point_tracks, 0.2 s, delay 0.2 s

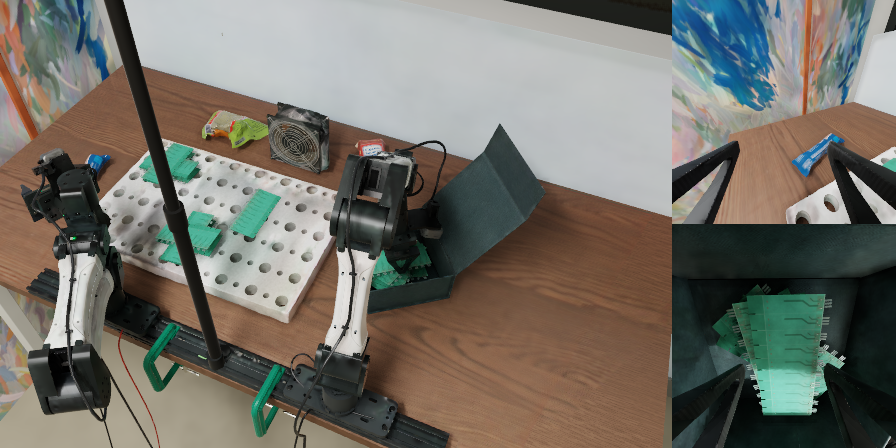R 129 65 1278, 12 69 71, 22 68 -70, 82. L -580 -90 1204, -71 -48 51, 70 -48 52, 91. Camera 1050, 1 -67 -75
0: (393.3, 214.9, 1.193)
1: (389.4, 237.8, 1.314)
2: (403.2, 271.8, 1.243)
10: (77.4, 207.3, 1.143)
11: (73.8, 167.4, 1.233)
12: (21.4, 191.8, 1.176)

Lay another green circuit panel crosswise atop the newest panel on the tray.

0: (393.2, 215.9, 1.194)
1: (389.5, 239.7, 1.313)
2: (402.8, 272.2, 1.245)
10: (77.4, 207.4, 1.143)
11: (73.8, 167.4, 1.233)
12: (21.3, 191.9, 1.176)
